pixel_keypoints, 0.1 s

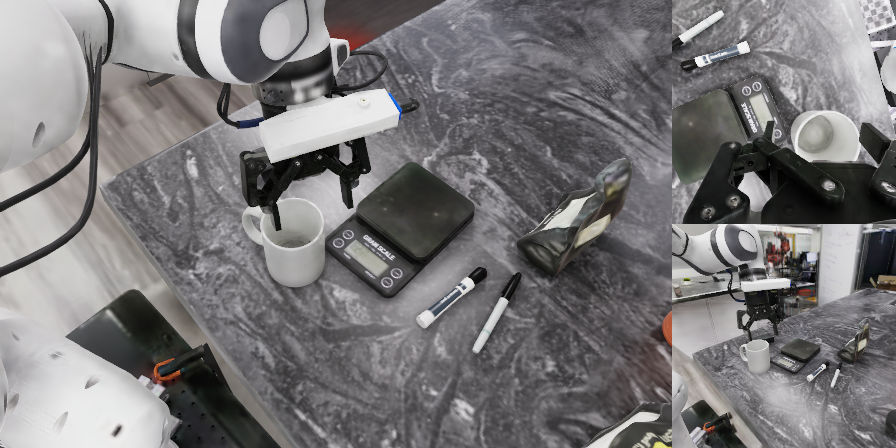R -28 -9 800, 10 80 59, -93 29 -24, 87. Camera 779, 0 -57 -82

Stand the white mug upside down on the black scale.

R422332529493442507412496499
